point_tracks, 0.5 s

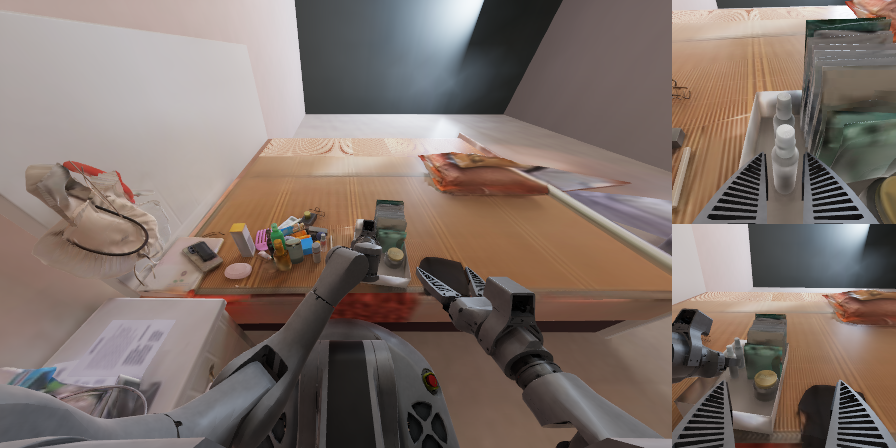R 285 127 500, 0 -34 94, 100 -1 0, 119. L 123 71 788, 14 -5 99, 98 12 -14, 41. Base. Camera 643, 0 -75 -66
0: (474.1, 305.7, 0.387)
1: (416.8, 272.0, 0.500)
2: (469.1, 271.7, 0.500)
10: (365.6, 245.7, 0.669)
11: (372.6, 241.9, 0.783)
12: (357.9, 240.0, 0.792)
base: (0.000, 0.000, 0.000)

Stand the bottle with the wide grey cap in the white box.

10: (366.2, 242.9, 0.592)
11: (373.9, 239.0, 0.707)
12: (357.3, 236.9, 0.715)
